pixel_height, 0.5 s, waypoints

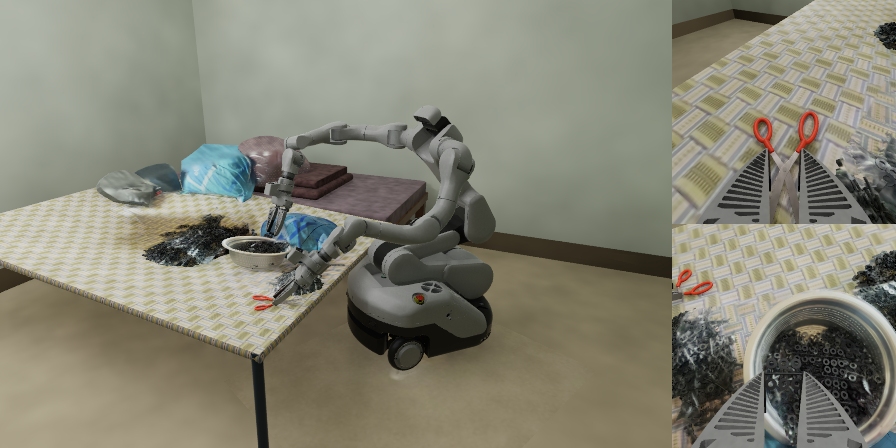R -281 700 1830, -28 92 -29, -71 0 70, 47. L -219 820 1438, -72 69 -5, -7 0 100, 39. Camera 841, 0 34 94, 100 0 0

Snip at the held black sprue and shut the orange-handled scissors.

R273230142500501500490 L277300016499499499501
